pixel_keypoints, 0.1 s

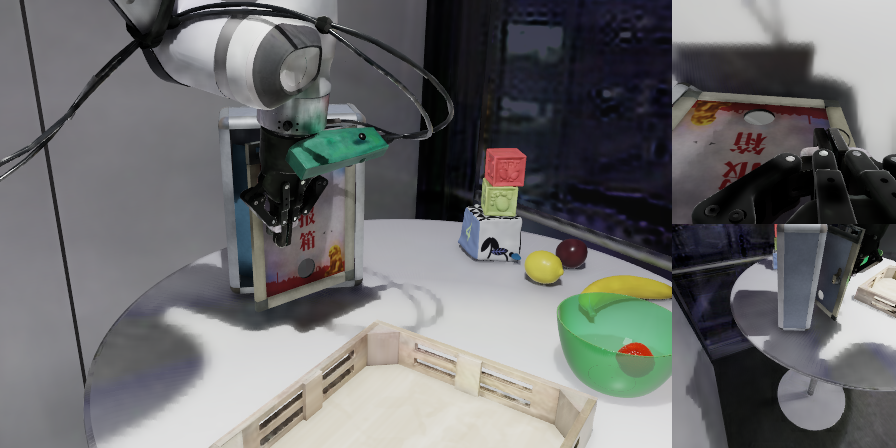R -75 17 872, -11 85 52, -76 26 -59, 6. Camera 473, 0 -93 -37

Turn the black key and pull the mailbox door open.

R473409492464522490454529490
